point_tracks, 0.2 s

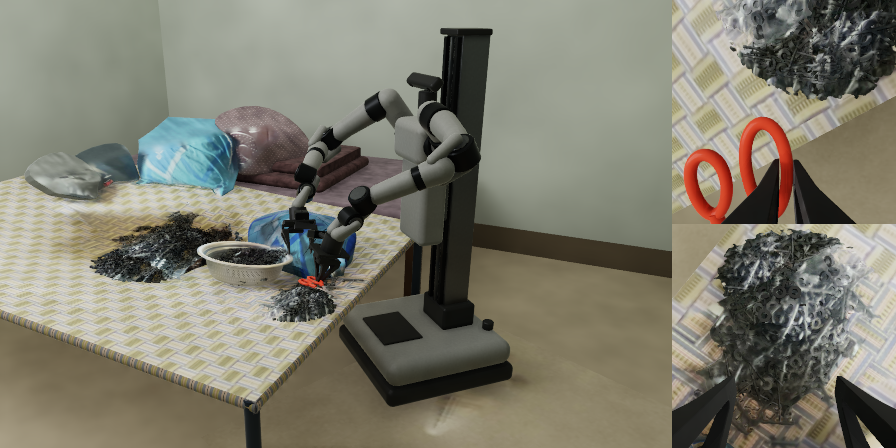R -112 82 1842, 7 97 -24, -98 3 -17, 63. L -45 150 1640, -32 88 36, 84 9 53, 8. Camera 850, 0 -94 -34
0: (298.0, 213.1, 1.871)
1: (313.3, 249.7, 1.850)
2: (286.8, 250.6, 1.835)
10: (333.6, 240.4, 1.597)
11: (324.2, 278.1, 1.648)
12: (315.5, 277.7, 1.633)

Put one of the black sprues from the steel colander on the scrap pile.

0: (295.1, 205.5, 1.893)
1: (310.5, 241.6, 1.871)
2: (283.8, 242.6, 1.856)
10: (320.1, 243.6, 1.610)
11: (309.8, 280.6, 1.660)
12: (303.9, 280.7, 1.648)
